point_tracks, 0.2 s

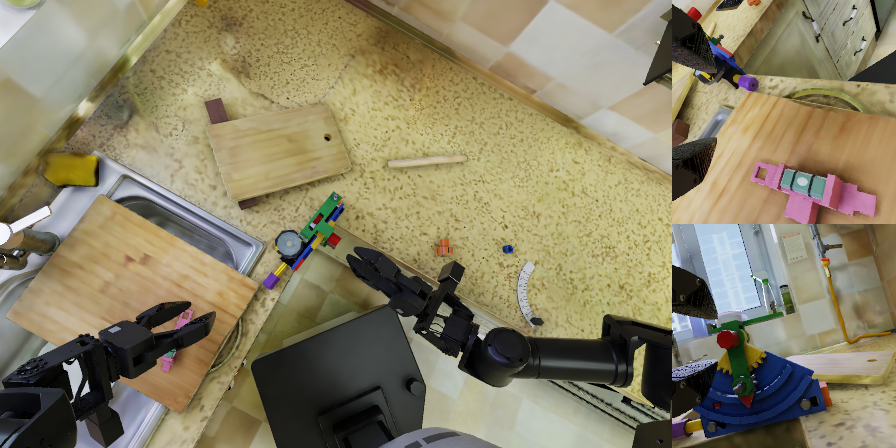R 37 62 682, -80 -61 1, -29 39 87, 41. L -258 163 649, 48 -22 85, -88 -16 45, 64. Camera 799, 14 -19 -97
0: (402.4, 291.4, 0.681)
1: (359.9, 250.0, 0.656)
2: (349.6, 259.6, 0.709)
10: (139.5, 342.2, 0.548)
11: (185.7, 303.6, 0.669)
12: (216.4, 315.9, 0.630)

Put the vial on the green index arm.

0: (402.5, 291.3, 0.682)
1: (360.0, 249.8, 0.656)
2: (349.6, 259.5, 0.709)
10: (130.7, 358.4, 0.539)
11: (173.2, 315.2, 0.661)
12: (207.3, 328.4, 0.631)
